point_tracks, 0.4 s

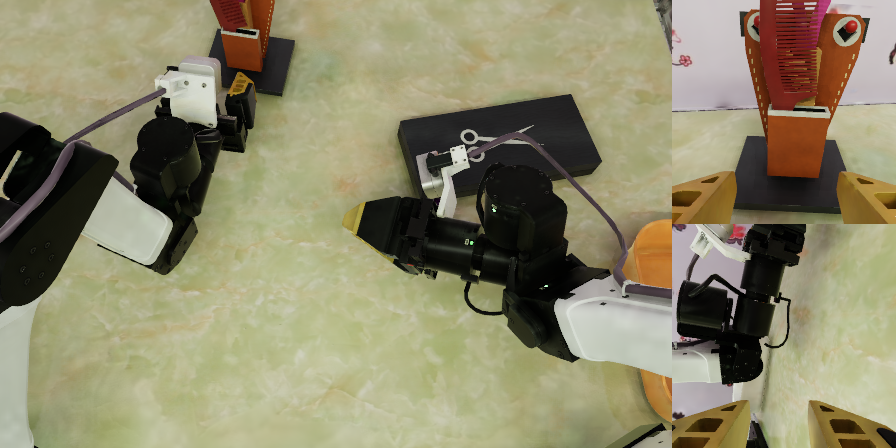R 24 3 652, -90 -20 39, 33 27 91, 29. L -152 -187 766, 16 -87 47, 99 14 -7, 51. Camera 707, 4 -42 -91
0: (465.3, 249.6, 0.605)
1: (351.1, 220.3, 0.629)
2: (364.2, 232.0, 0.674)
10: (193.8, 155.1, 0.710)
11: (245.5, 82.8, 0.763)
12: (192.4, 76.2, 0.768)

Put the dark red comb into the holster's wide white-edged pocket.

0: (465.3, 249.6, 0.605)
1: (351.0, 220.2, 0.629)
2: (364.3, 232.1, 0.674)
10: (191.9, 148.4, 0.690)
11: (244.7, 69.8, 0.735)
12: (189.9, 63.2, 0.741)
